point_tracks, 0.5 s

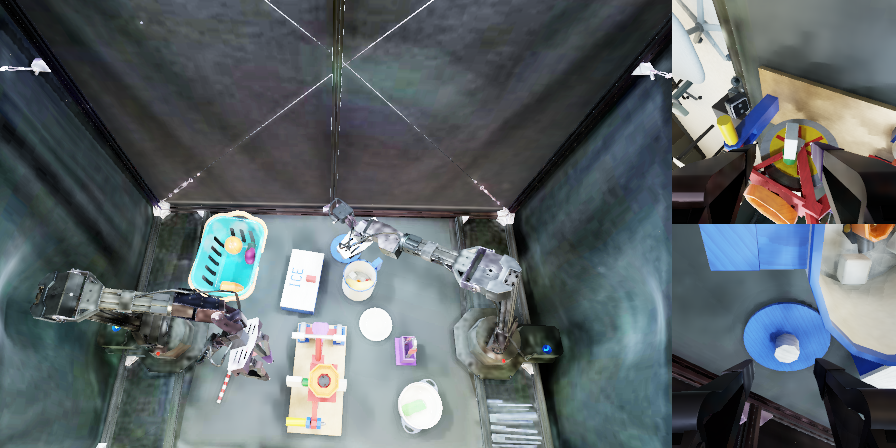R 53 65 1271, -19 22 96, -77 57 -29, 48. L -173 363 1024, 41 77 49, 7 -56 83, 42. Camera 1247, 2 -44 -90
0: (362.8, 237.6, 1.156)
1: (361.2, 238.6, 1.281)
2: (344.8, 251.3, 1.261)
10: (242.3, 338.0, 0.965)
11: (269.6, 358.2, 1.049)
12: (264.4, 379.2, 0.998)

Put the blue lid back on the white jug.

0: (358.2, 236.5, 1.181)
1: (355.1, 236.2, 1.306)
2: (338.6, 248.5, 1.285)
10: (244.3, 338.8, 0.968)
11: (270.5, 358.8, 1.054)
12: (265.7, 380.2, 1.001)
